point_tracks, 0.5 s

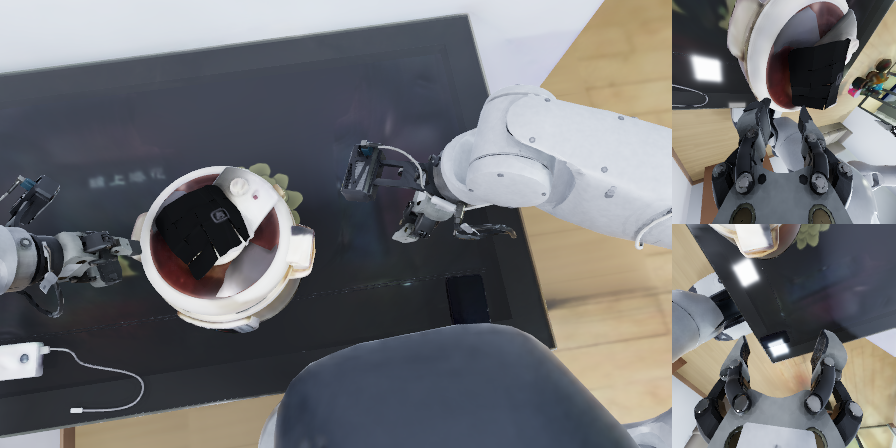R 101 -22 678, -30 22 93, 25 -92 30, 89. L -311 46 684, 41 3 91, 77 -54 -33, 34. Camera 1027, 0 -27 -96
0: (448.8, 184.5, 0.567)
1: (397.5, 243.6, 0.662)
2: (413.0, 175.8, 0.694)
10: (44.5, 258.0, 0.575)
11: (136.3, 245.3, 0.675)
12: (113.3, 264.6, 0.693)

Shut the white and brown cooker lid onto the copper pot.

0: (448.9, 184.5, 0.567)
1: (397.5, 244.0, 0.662)
2: (413.2, 175.5, 0.694)
10: (18.5, 265.2, 0.560)
11: (116.3, 250.7, 0.660)
12: (93.5, 270.2, 0.678)
